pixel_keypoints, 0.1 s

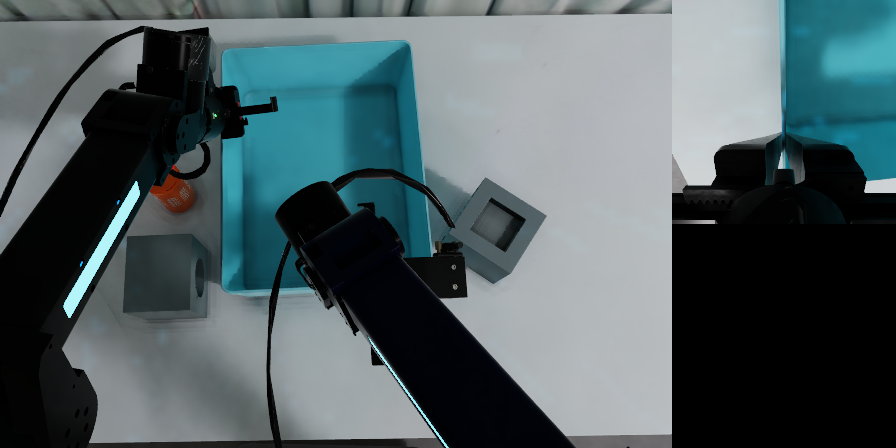R 57 73 678, 25 14 96, -4 -99 16, 4. L -143 -144 738, 12 -25 96, -98 9 15, 4. Camera 763, 0 -26 -96

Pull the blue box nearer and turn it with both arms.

R544629479555647485555622484 L366371492396357492410354491
